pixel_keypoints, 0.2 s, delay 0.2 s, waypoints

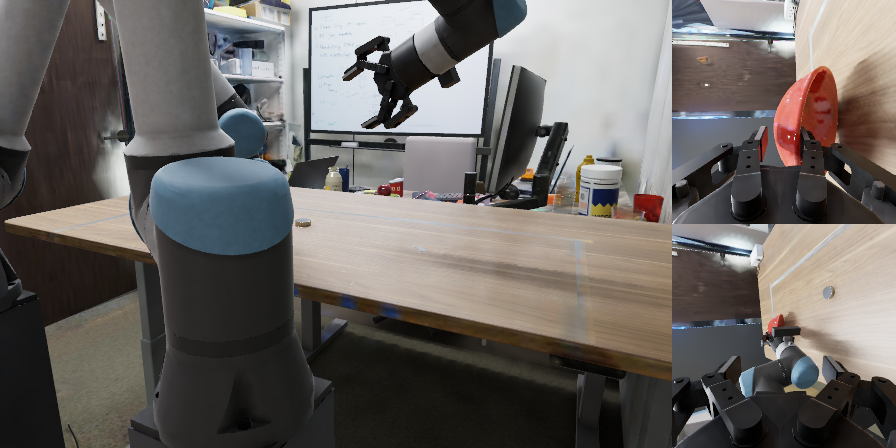R 38 -218 835, -69 31 66, 36 93 -5, 85. L -338 -103 1083, -67 -8 74, 8 98 17, 33. Camera 287, 0 -97 -25

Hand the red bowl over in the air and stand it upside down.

R574265500509276501532361500 L380432497358458497354417499
